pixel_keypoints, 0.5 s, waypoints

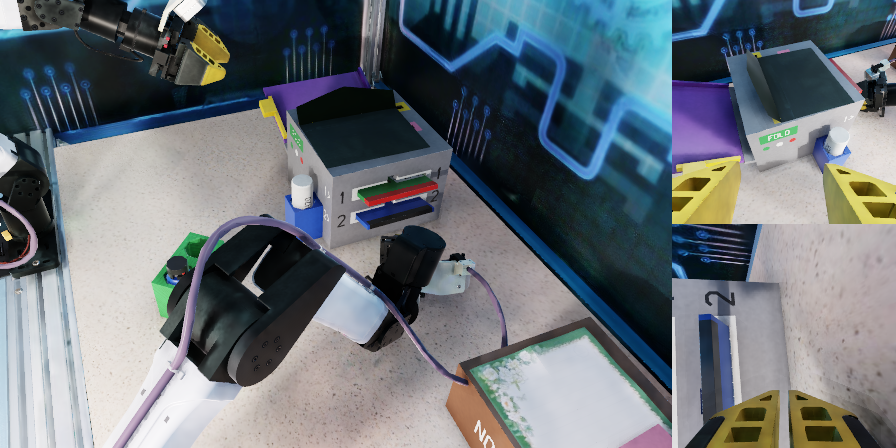R 111 37 898, 18 -37 91, 1 93 38, 2. L -174 -238 843, 89 31 33, 4 67 -74, 45. Camera 658, 3 -74 -67

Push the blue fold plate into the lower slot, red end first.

R567566481575496477574514479 L304212500382279498387247502
